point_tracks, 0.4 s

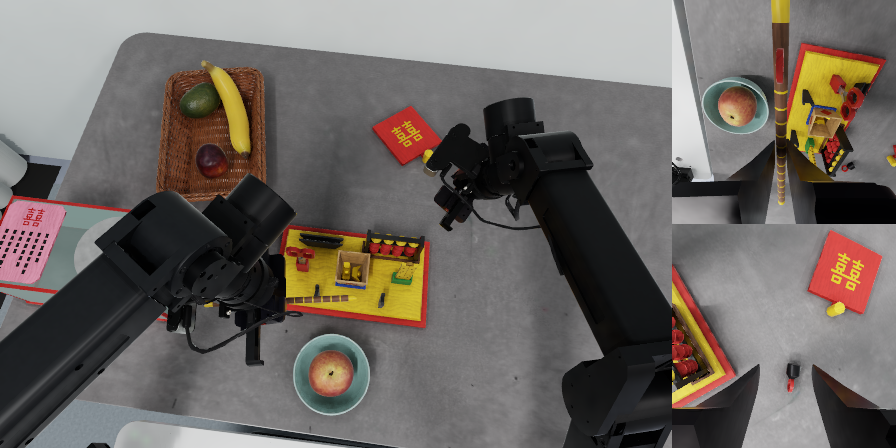R 193 -60 729, -24 4 97, 59 -79 18, 43. L -72 99 563, 25 36 90, -5 -92 38, 7. Camera 765, 0 -38 -92
0: (492.1, 178.4, 0.612)
1: (439.9, 202.9, 0.723)
2: (460.3, 174.1, 0.734)
10: (238.9, 277.3, 0.455)
11: (280.7, 289.7, 0.568)
12: (280.6, 310.3, 0.557)

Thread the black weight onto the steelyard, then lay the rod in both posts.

0: (496.6, 180.2, 0.644)
1: (446.0, 206.8, 0.753)
2: (468.8, 182.8, 0.768)
10: (238.9, 277.3, 0.455)
11: (280.7, 292.5, 0.567)
12: (280.6, 307.7, 0.559)
